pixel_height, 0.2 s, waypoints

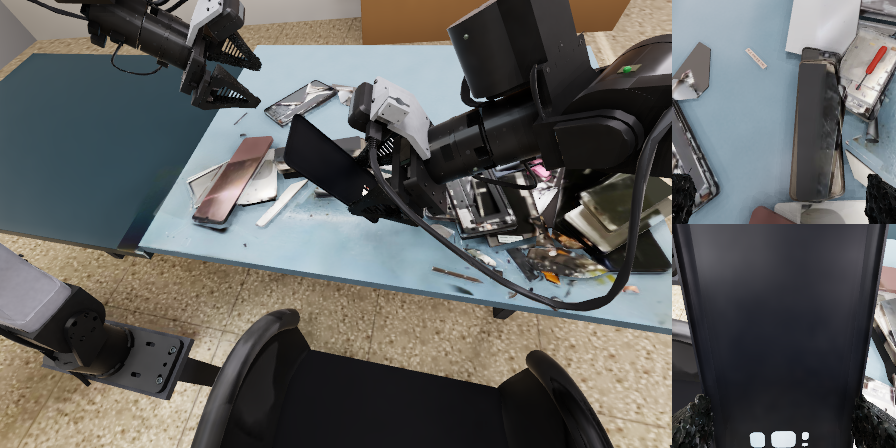R -4 296 234, -83 55 13, 14 -2 99, 68. L -161 279 432, 72 69 11, 7 9 -99, 82. Camera 452, -10 85 52, 99 12 0

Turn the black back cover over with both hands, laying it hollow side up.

R373223082488505453489 L240103104491510560501
